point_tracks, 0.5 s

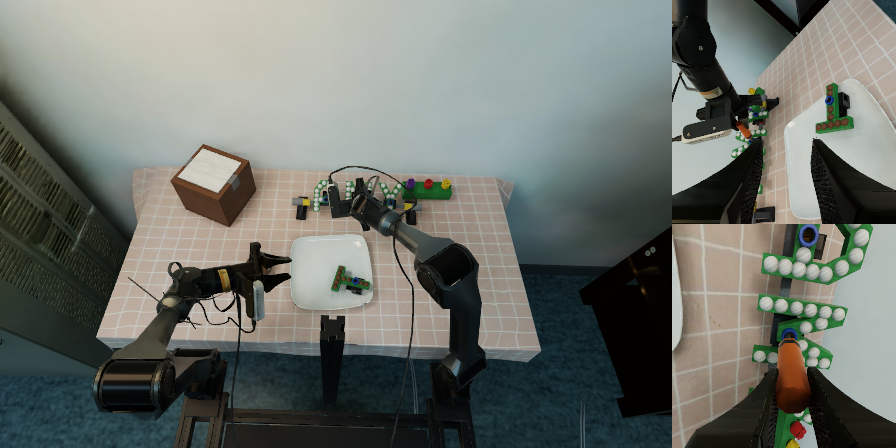R 73 -61 1093, 2 -12 99, -14 -98 -12, 20. L -120 105 895, 87 -13 48, -3 95 30, 34. Camera 1019, 2 -54 -84
0: (363.5, 206.2, 0.974)
1: (362.1, 209.7, 1.096)
2: (360.2, 196.2, 1.091)
10: (234.9, 278.5, 0.837)
11: (285.4, 278.8, 0.903)
12: (285.1, 257.9, 0.886)

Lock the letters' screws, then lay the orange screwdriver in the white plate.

0: (364.2, 208.7, 0.975)
1: (358.5, 208.7, 1.095)
2: (364.3, 204.8, 1.094)
10: (234.9, 278.4, 0.836)
11: (285.4, 278.8, 0.903)
12: (285.1, 257.7, 0.886)
